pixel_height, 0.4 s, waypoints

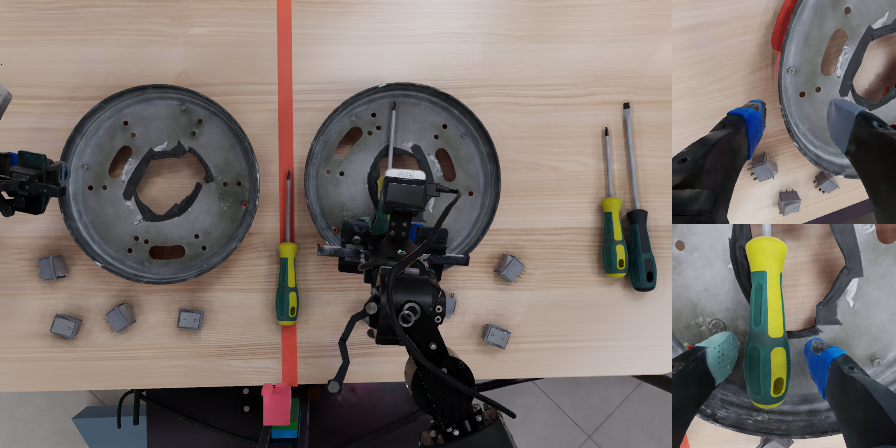R 90 736 -4, 3 94 35, 100 -1 -8, 46. L -301 693 62, 26 94 20, 96 -23 -18, 39. Camera 808, 4 100 0, 100 -4 0

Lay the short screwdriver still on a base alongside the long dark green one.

R385229066499500501455 L045169114500500500499
